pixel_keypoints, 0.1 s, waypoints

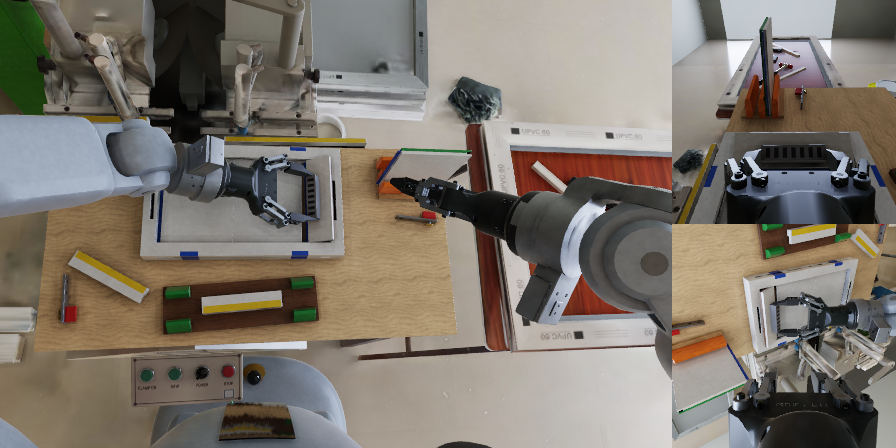R 93 -48 664, -59 -27 76, -75 -17 -64, 40. L -39 -46 872, 79 14 60, 4 96 -27, 76. Camera 1068, 16 -27 -95

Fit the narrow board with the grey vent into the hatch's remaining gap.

R645479500587453502554436497 L415442503478484509477438497
